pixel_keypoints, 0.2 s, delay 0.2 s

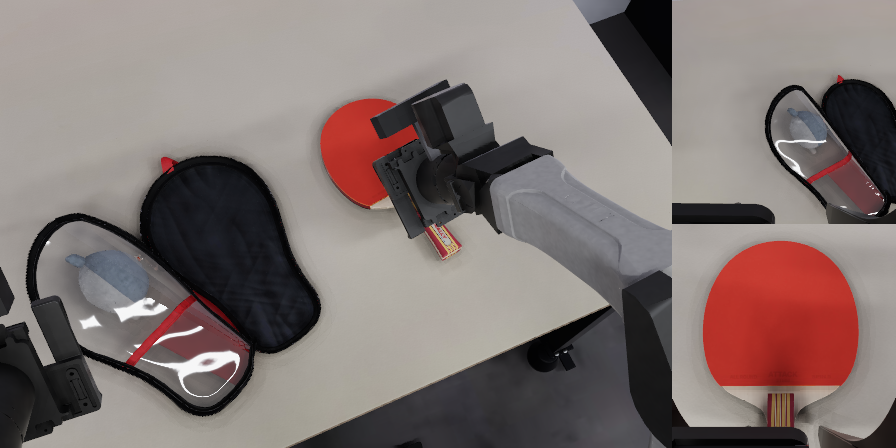R 115 -18 896, -26 -5 97, 85 -48 20, 59. L -265 136 624, -23 -35 91, 95 -29 13, 74. Camera 841, 0 -39 -92

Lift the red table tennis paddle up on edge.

R630490505561509503615462505 L177858500
